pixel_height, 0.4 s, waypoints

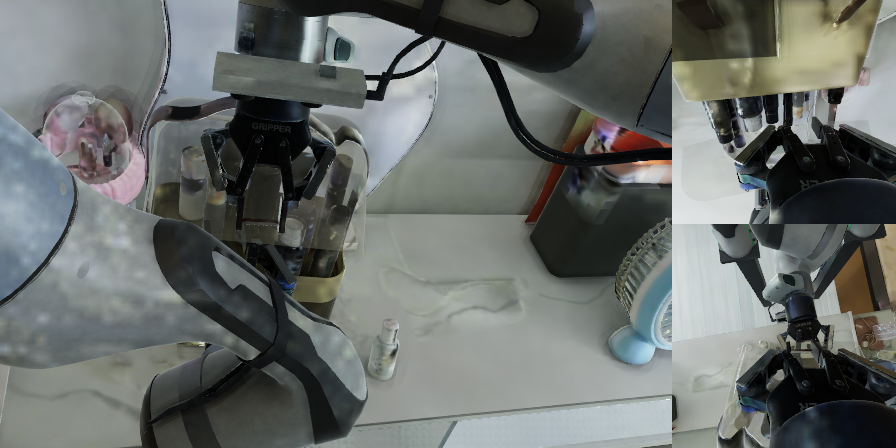R 13 486 534, 4 92 -39, -100 1 -6, 41. L -25 554 580, -22 -6 97, -97 -5 -23, 42. Camera 751, 13 66 74, 98 -19 0

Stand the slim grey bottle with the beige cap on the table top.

R261216268501500501459 L219193194499500500500
